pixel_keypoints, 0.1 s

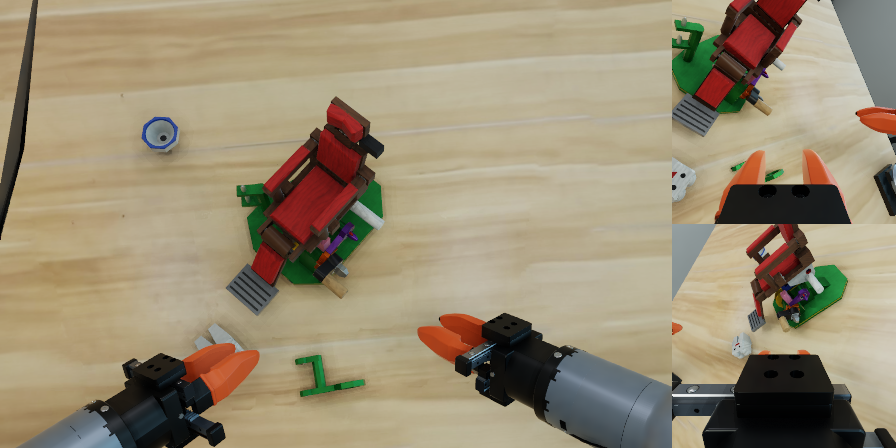R 100 102 578, -63 -22 74, 77 -24 59, 25. L -91 121 544, 62 -34 70, 76 8 -64, 26. Camera 756, 0 -30 -95

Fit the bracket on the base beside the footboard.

R703736514582676518609651510 L288810500416705502386689497
